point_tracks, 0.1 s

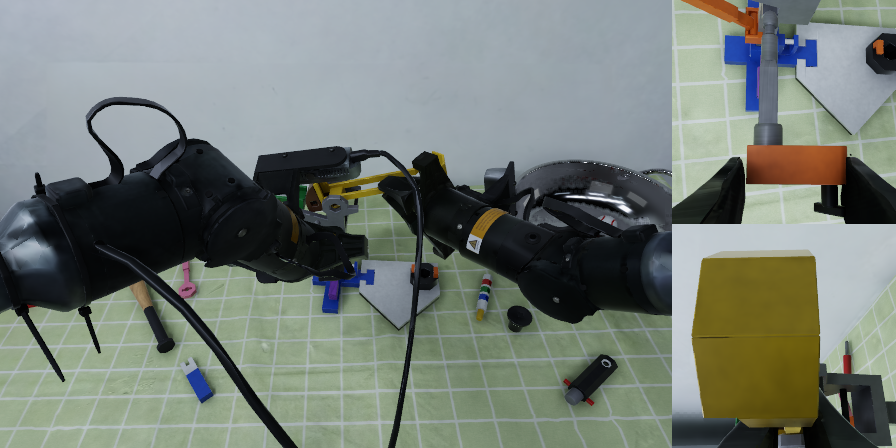R 72 -42 518, -59 -38 71, 31 71 63, 9. L -23 44 469, 26 27 93, 97 -8 -25, 41. Camera 547, -7 -71 -70
0: (473.9, 226.6, 0.433)
1: (391.4, 181.0, 0.509)
2: (396.6, 198.5, 0.527)
10: (273.2, 237.4, 0.358)
11: (341.8, 261.4, 0.462)
12: (290.4, 264.3, 0.477)

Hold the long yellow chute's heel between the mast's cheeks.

0: (473.8, 226.8, 0.433)
1: (392.1, 184.0, 0.512)
2: (395.8, 196.2, 0.525)
10: (285.3, 232.5, 0.359)
11: (337.9, 257.5, 0.466)
12: (321.1, 259.1, 0.472)
